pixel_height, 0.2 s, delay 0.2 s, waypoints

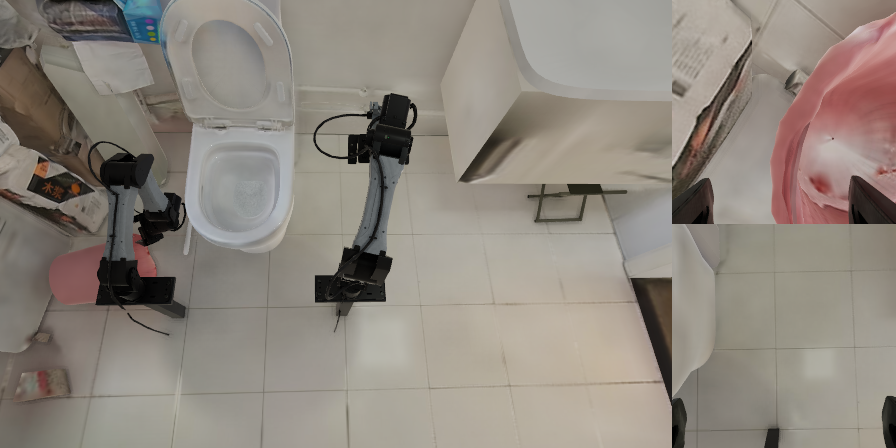R 139 818 538, -1 87 49, 100 0 2, 98. L -661 1329 502, -86 51 -3, 33 50 -80, 67. Camera 1505, 5 92 38, 100 -5 0

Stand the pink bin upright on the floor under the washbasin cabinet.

L135233176497501501499
